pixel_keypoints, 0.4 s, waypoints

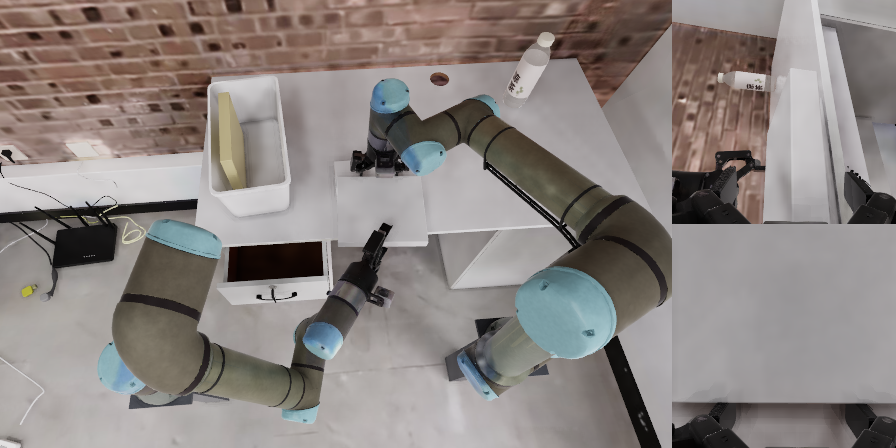R 113 -128 1048, 1 40 92, -100 1 1, 88. L 121 31 950, 50 -69 52, 0 61 79, 88. Camera 914, -1 -45 -89

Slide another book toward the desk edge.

R546393497561431498522431498 L527574500547537500552499500
